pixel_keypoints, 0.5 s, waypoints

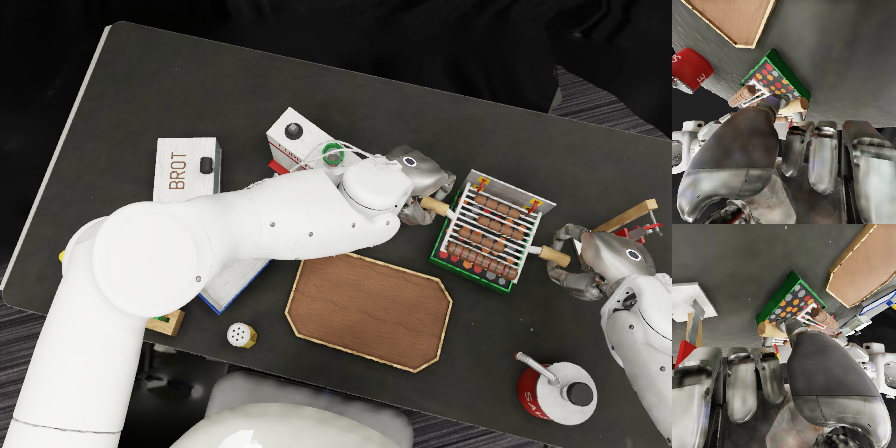R 355 53 889, -31 11 94, -43 87 -24, 17, tips -38 -89 197, -36 -112 198, -17 -80 100, 3 -81 93, 21 -87 83. L 165 -30 910, 30 39 87, 42 -87 24, 17, tips -32 90 195, -32 115 196, -12 80 100, 8 81 93, 26 87 83. Camera 972, 0 -26 -96

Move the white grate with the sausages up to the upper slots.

R773542500718536499712562501t500501500i500500500 L585423500601461499594485501t500500500i500500500
